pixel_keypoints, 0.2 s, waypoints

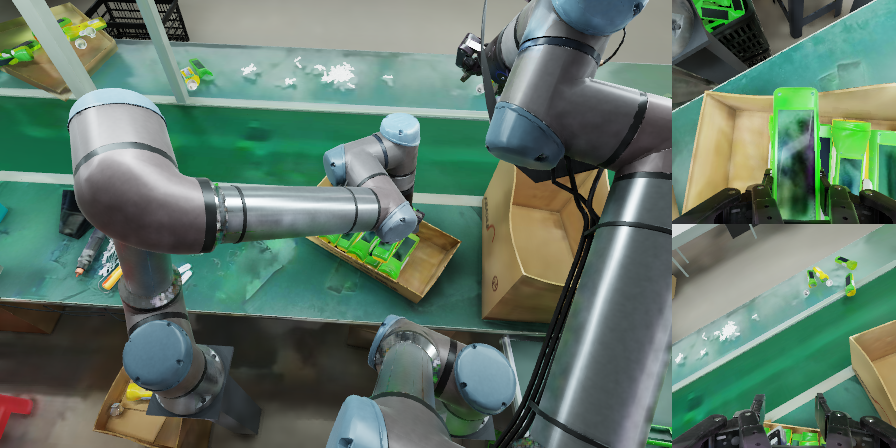R 247 -239 635, 3 -10 99, 84 55 3, 49. L 148 18 946, 8 66 75, -86 -34 39, 40. Camera 936, 1 -57 -82

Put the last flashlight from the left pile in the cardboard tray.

R675254498628275499659306498 L593481491585528482593533497
